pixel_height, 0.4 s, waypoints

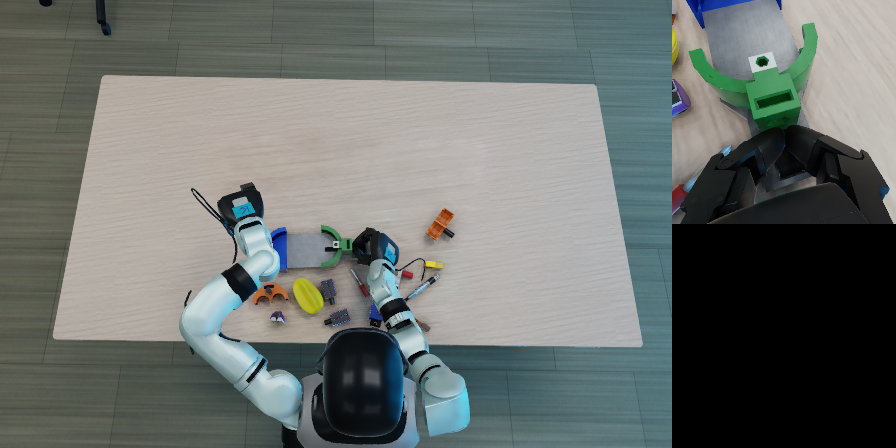R 66 1168 299, -69 70 19, 28 0 96, 0, tips -9 80 121, -7 87 120, -47 42 56. L -166 944 298, -1 100 -1, -16 1 99, 94, tips 19 25 124, 20 136 130, 46 40 54. Camera 1200, 1 95 30, 100 -1 0

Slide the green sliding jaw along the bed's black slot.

R355248032500498499500 L253222257500500500500
